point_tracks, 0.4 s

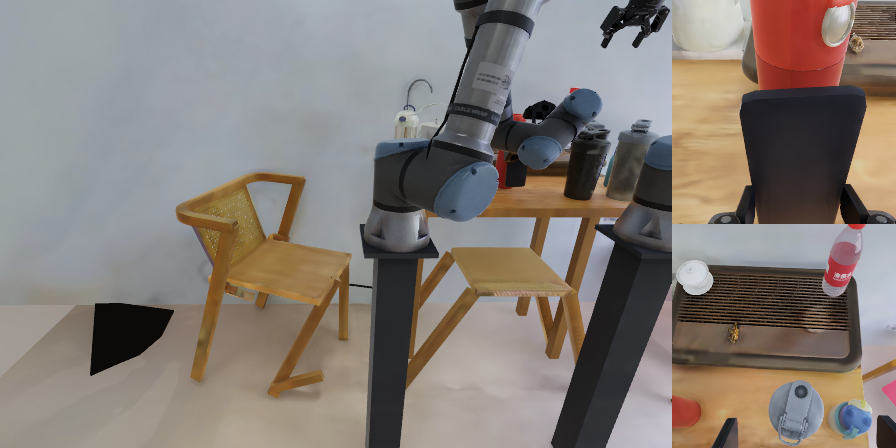R 794 -497 1079, -1 62 79, 100 -2 3, 88. L 545 -184 1140, 0 25 97, 100 0 -1, 60. Camera 384, 0 -92 -40
0: (645.9, 1.3, 0.984)
1: (599.6, 47.2, 1.077)
2: (637.1, 47.0, 1.080)
10: (539.8, 143.6, 1.024)
11: (532.7, 162.1, 1.140)
12: (505.8, 162.0, 1.140)

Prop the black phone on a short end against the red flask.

10: (539.8, 144.8, 1.027)
11: (525.7, 162.9, 1.143)
12: (512.5, 162.9, 1.143)
